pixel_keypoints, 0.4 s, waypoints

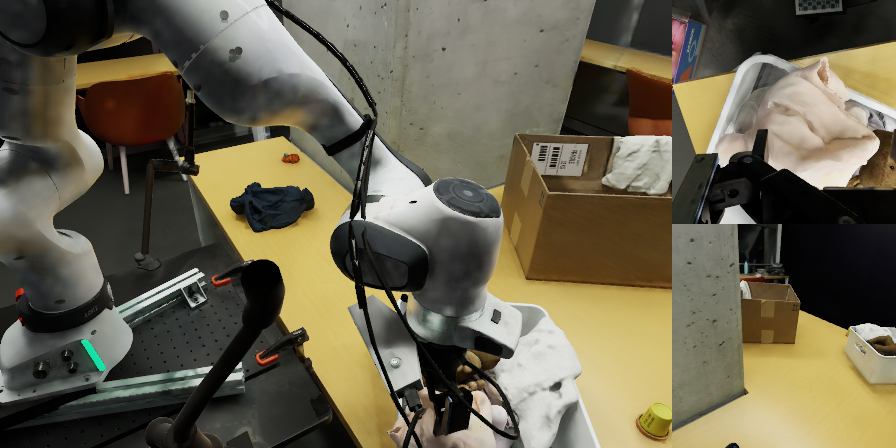R 125 255 661, -2 83 56, -32 -54 78, 88. Camera 803, 0 -84 -55

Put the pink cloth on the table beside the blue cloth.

R609703509619841501580741508
